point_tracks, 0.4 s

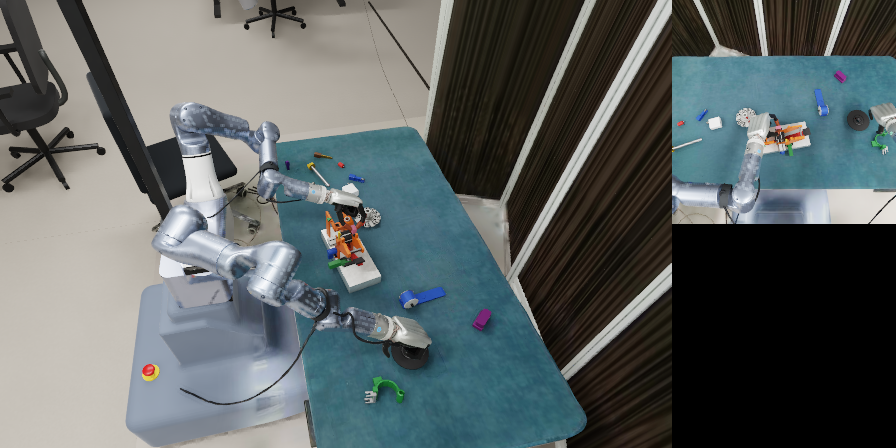R 168 339 1077, -24 56 79, 93 -10 35, 58, tips -25 89 118, -39 136 135, -34 77 77, -48 82 64, -65 80 58. L 57 16 1309, 25 96 9, 93 -27 26, 13, tips -6 103 109, 12 112 144, 13 82 71, 32 78 72, 49 80 66. Camera 1142, -1 -67 -75
0: (417.2, 336.2, 0.982)
1: (386.3, 354.9, 1.064)
2: (412.0, 348.8, 1.091)
3: (-0.025, 0.089, 0.118)
4: (-0.039, 0.136, 0.135)
5: (-0.034, 0.077, 0.077)
6: (-0.048, 0.082, 0.064)
7: (-0.065, 0.080, 0.058)
10: (344.5, 192.7, 1.298)
11: (358.4, 227.5, 1.313)
12: (349.1, 230.3, 1.305)
13: (-0.006, 0.103, 0.109)
14: (0.012, 0.112, 0.144)
15: (0.013, 0.082, 0.071)
16: (0.032, 0.078, 0.072)
17: (0.049, 0.080, 0.066)

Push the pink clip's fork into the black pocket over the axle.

0: (417.3, 336.1, 0.983)
1: (385.4, 355.2, 1.063)
2: (412.8, 348.6, 1.092)
4: (-0.039, 0.135, 0.135)
5: (-0.034, 0.078, 0.077)
10: (344.5, 193.6, 1.302)
11: (356.6, 228.9, 1.315)
12: (350.9, 230.5, 1.310)
13: (-0.006, 0.102, 0.109)
